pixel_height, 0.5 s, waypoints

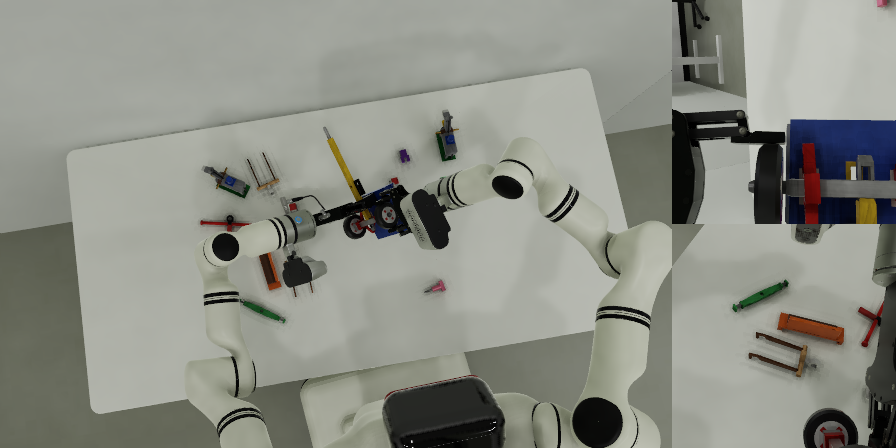R 92 1161 208, -52 85 -5, -44 -22 87, 52. L 39 1206 232, 78 52 34, -53 84 -6, 22. Camera 1385, -1 99 16, 100 1 0

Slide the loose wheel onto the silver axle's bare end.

R388215221500500500464 L361207180500500500478
